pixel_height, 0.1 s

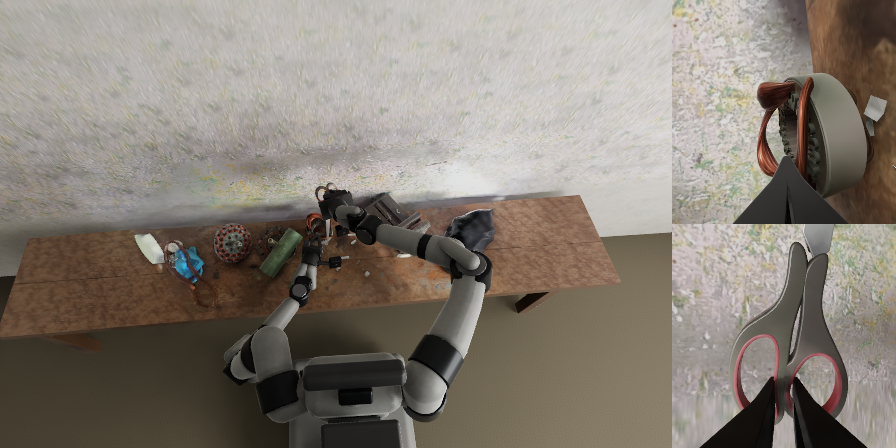R -47 1008 666, -32 45 84, -93 1 -36, 11. L -97 1240 628, 20 21 96, -12 97 -19, 0. Camera 1309, -2 88 48, 100 2 0

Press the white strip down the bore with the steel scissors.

R340197300485512501489
